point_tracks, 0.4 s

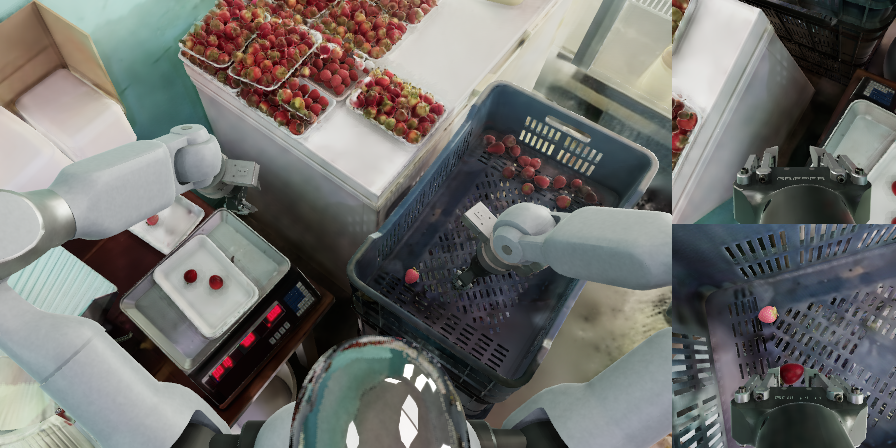R 257 119 1136, -13 35 93, 77 -55 32, 31. L -169 -53 1165, 24 18 96, -14 98 -15, 43. Camera 1277, -2 -44 -90
0: (481.8, 265.4, 1.025)
1: (451.2, 288.6, 1.128)
2: (468.3, 274.4, 1.144)
10: (233.4, 185.3, 1.051)
11: (254.4, 213.4, 1.161)
12: (259.2, 184.8, 1.170)

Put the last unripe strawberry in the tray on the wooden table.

0: (478.0, 260.0, 1.076)
1: (450.0, 281.8, 1.181)
2: (466.1, 269.0, 1.195)
10: (258.5, 190.6, 1.028)
11: (280.2, 219.2, 1.137)
12: (286.9, 189.4, 1.145)
